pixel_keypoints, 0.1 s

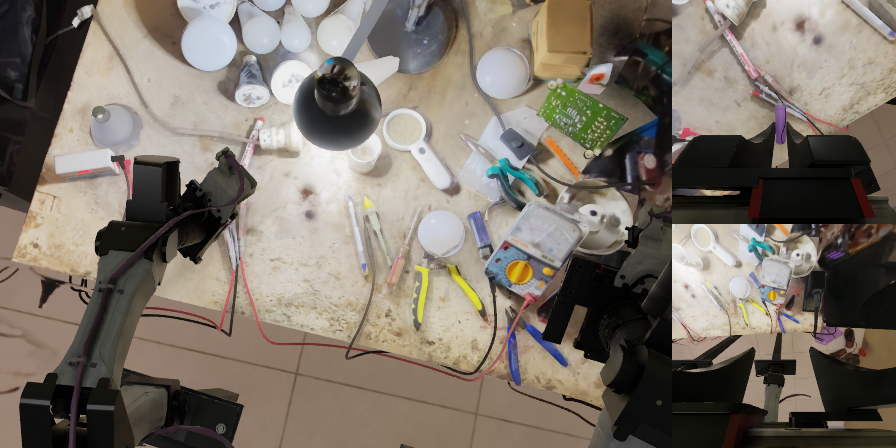R 300 112 834, 13 -26 96, 96 28 -6, 87. L -189 9 1105, 41 -15 90, 67 72 -18, 17. Camera 1154, 0 -21 -98

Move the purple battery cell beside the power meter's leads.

R781714500 L290519513348505511339489509
